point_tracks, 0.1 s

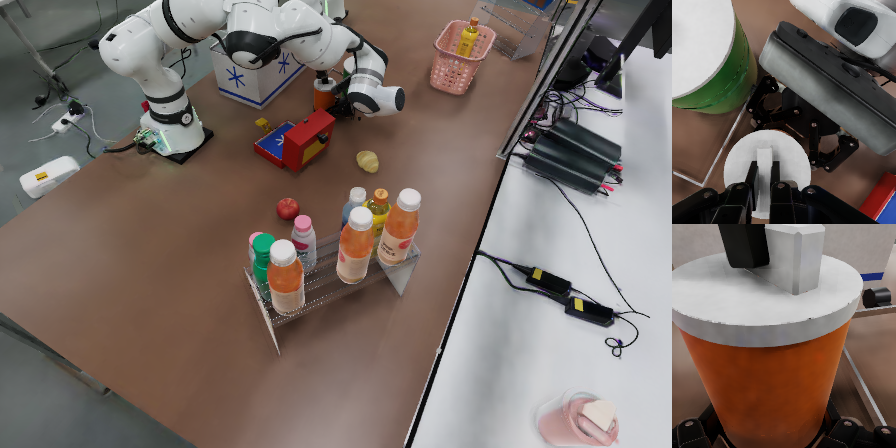R -44 -427 1378, -69 -12 71, 61 -62 50, 78. L -37 -504 1277, 20 57 80, 2 81 -58, 13. Camera 877, 5 -59 -81
0: (347.1, 106.5, 1.293)
1: (315.8, 116.1, 1.354)
2: (332.3, 104.0, 1.402)
10: (316.9, 46.0, 1.181)
11: (325.2, 81.7, 1.267)
12: (325.2, 76.2, 1.286)

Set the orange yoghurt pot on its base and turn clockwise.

0: (346.8, 106.8, 1.294)
1: (319.0, 114.0, 1.365)
2: (328.8, 106.8, 1.394)
10: (317.4, 46.0, 1.186)
11: (325.0, 81.4, 1.273)
12: (326.0, 78.2, 1.285)
